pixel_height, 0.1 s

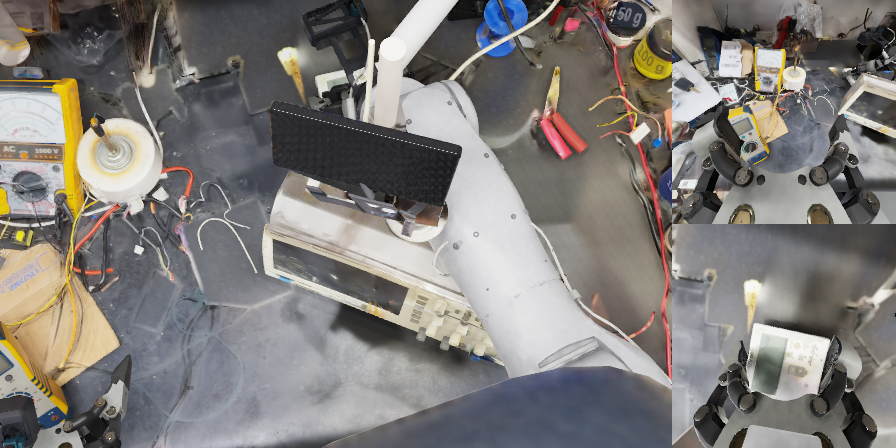R 21 991 461, -26 79 56, 91 0 41, 106. L -258 805 96, -13 28 95, 99 -1 14, 121. Camera 1013, 0 96 28, 100 0 0

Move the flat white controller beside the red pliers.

R358084025500500500459
